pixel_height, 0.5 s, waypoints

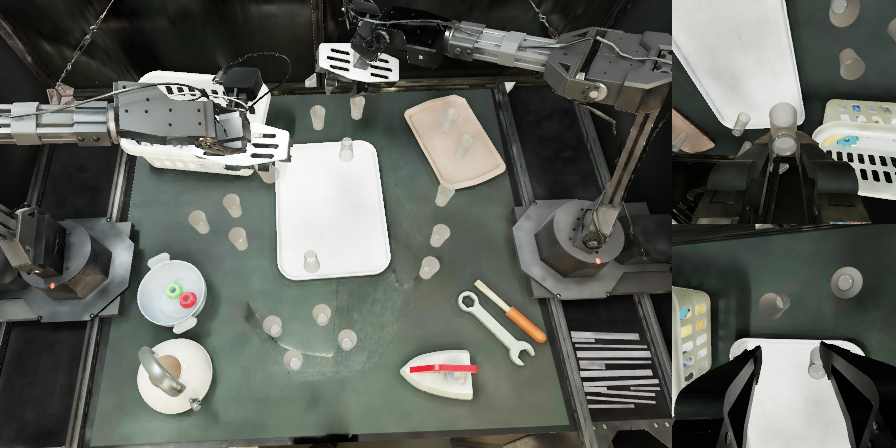R 14 697 599, -30 92 25, 95 30 5, 51. L -125 660 408, 19 92 33, -98 15 14, 26. Camera 842, 0 91 41, 100 0 0

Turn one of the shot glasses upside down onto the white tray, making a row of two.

R318107092505502469501 L303223112477477520494
